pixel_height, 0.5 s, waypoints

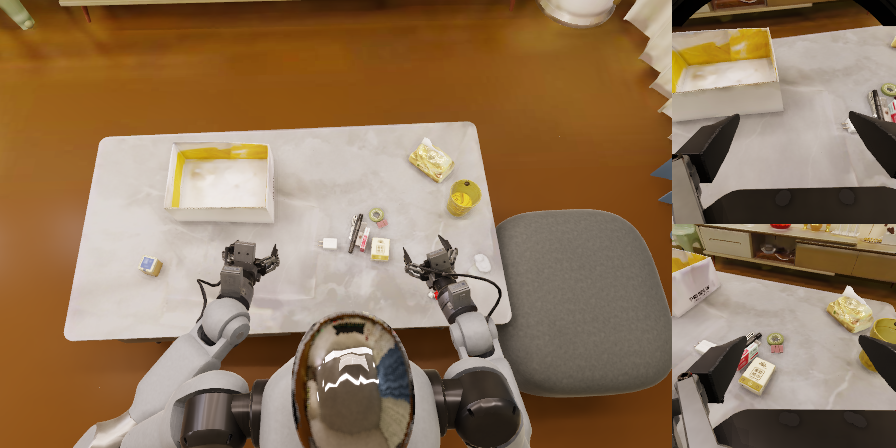R 222 1177 430, -28 38 88, 94 -7 33, 98. L -210 1157 420, 9 56 82, 99 0 -12, 98. Camera 1398, 0 93 38, 100 0 0

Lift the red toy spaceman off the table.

R431261158471451464500
